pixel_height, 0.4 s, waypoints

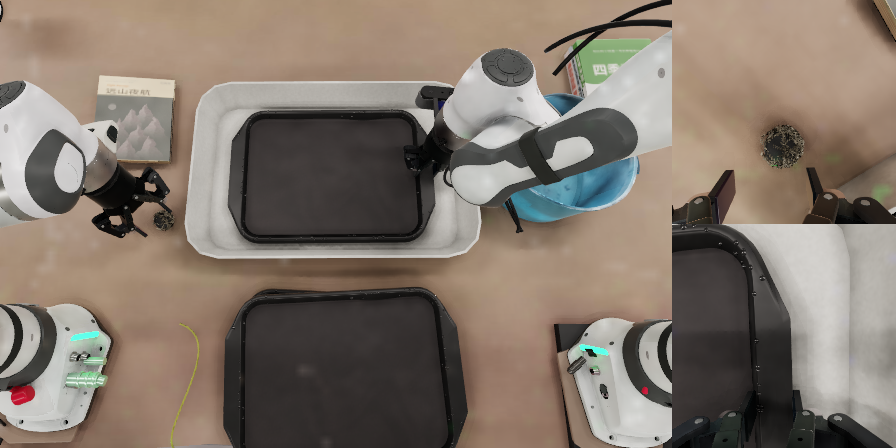R 188 835 364, -11 99 1, 99 11 0, 34. L -363 809 247, 19 97 -18, 65 1 76, 62. Camera 860, 0 96 28, 100 0 0

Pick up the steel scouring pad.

R426172023499500499466 L162221026501500501501
